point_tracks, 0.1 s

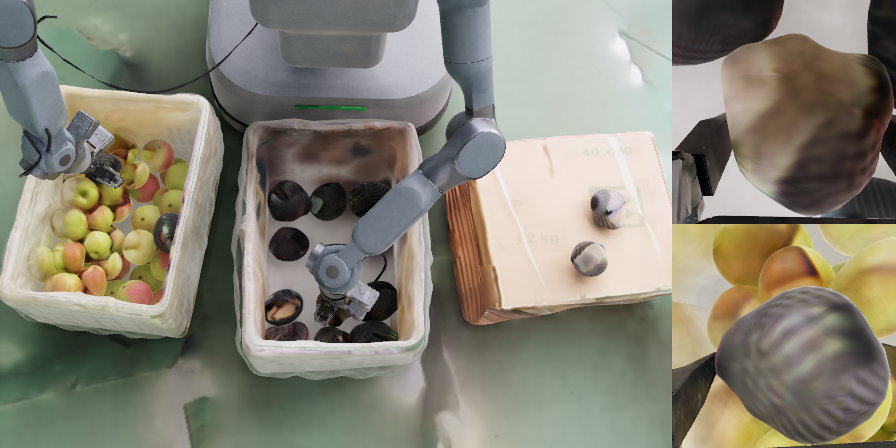R -519 -120 1927, 10 10 99, 82 56 -14, 101. L -6 188 1935, -3 34 94, -53 79 -30, 77. Camera 1924, 2 -34 -94
0: (84.3, 161.5, 1.808)
1: (84.5, 155.8, 1.935)
2: (126.5, 185.3, 1.918)
10: (334.8, 293.3, 1.822)
11: (321.9, 325.1, 1.920)
12: (344.6, 289.8, 1.950)

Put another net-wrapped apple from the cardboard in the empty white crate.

0: (84.4, 161.6, 1.810)
1: (84.4, 155.7, 1.937)
2: (126.5, 185.3, 1.921)
10: (335.2, 295.5, 1.822)
11: (323.6, 325.2, 1.922)
12: (343.7, 293.9, 1.948)
